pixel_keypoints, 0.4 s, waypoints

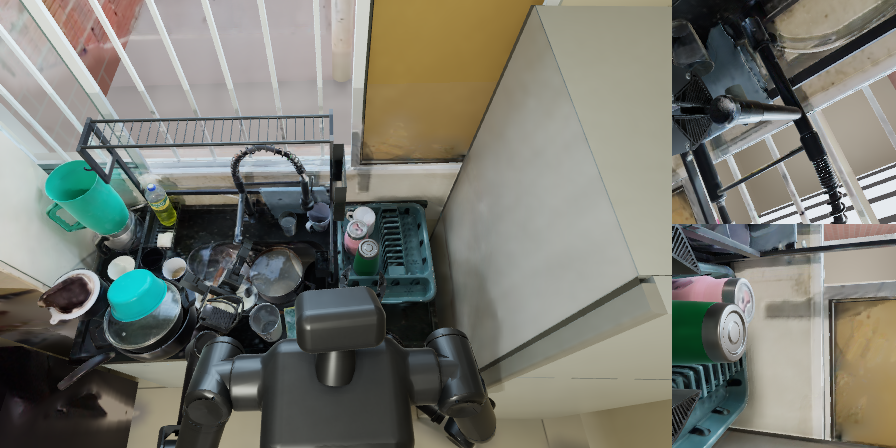R 94 142 1286, 19 -74 65, 98 17 -9, 92. L -279 63 1260, 23 -79 57, 47 -42 -77, 7. Camera 1368, 0 -48 -88

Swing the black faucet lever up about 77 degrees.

R524615500510562500547572500 L397579500412526495412529491
